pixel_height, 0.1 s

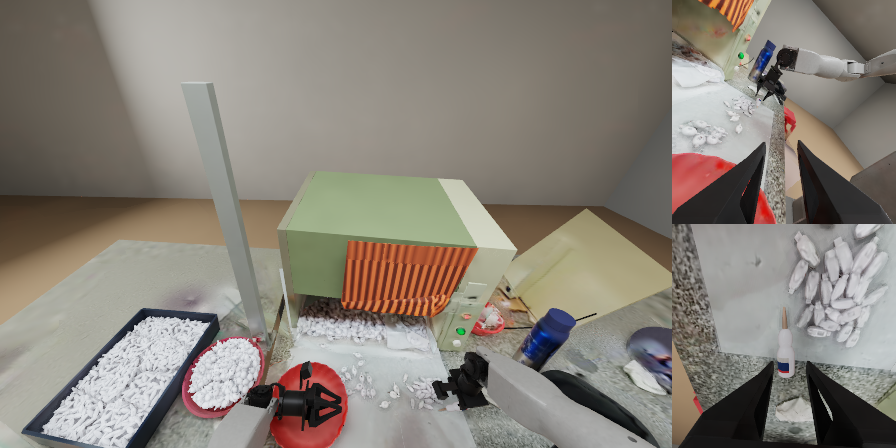R 408 872 348, -1 100 -1, -12 1 99, 39. L 17 760 291, 100 1 -2, -1 -58 -82, 38. Base. Camera 912, 1 53 85, 100 -2 0

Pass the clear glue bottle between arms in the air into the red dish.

R458401036500500500501 L337405152500500500501 B500500500
